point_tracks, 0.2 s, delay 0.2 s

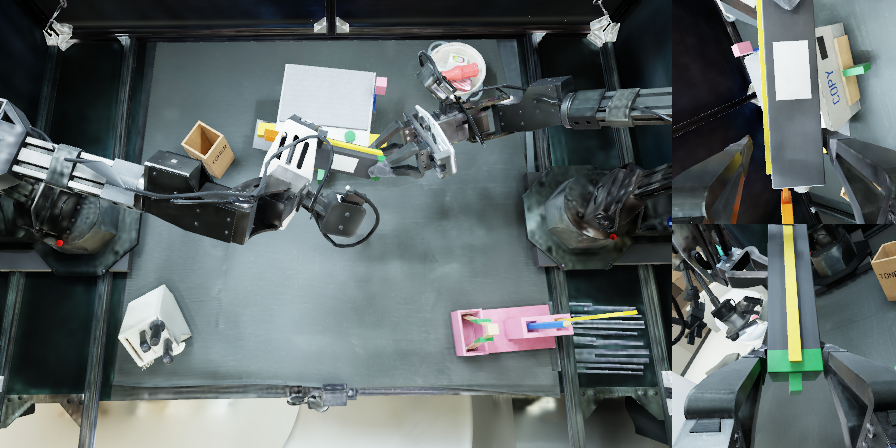R 55 -94 730, -95 32 0, -21 -60 77, 36. L -39 -112 688, 32 -44 84, -32 78 54, 54. Camera 906, 0 -25 -97
0: (445.0, 138.2, 0.730)
1: (376.3, 172.4, 0.708)
2: (366.7, 154.0, 0.751)
10: (273.9, 176.9, 0.588)
11: (301.9, 168.6, 0.708)
12: (316.8, 124.4, 0.669)

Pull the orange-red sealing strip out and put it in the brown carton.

0: (445.0, 138.1, 0.730)
1: (373.1, 166.2, 0.722)
2: (369.7, 159.6, 0.738)
10: (230.1, 162.8, 0.586)
11: (282.1, 167.4, 0.700)
12: (296.9, 122.3, 0.660)
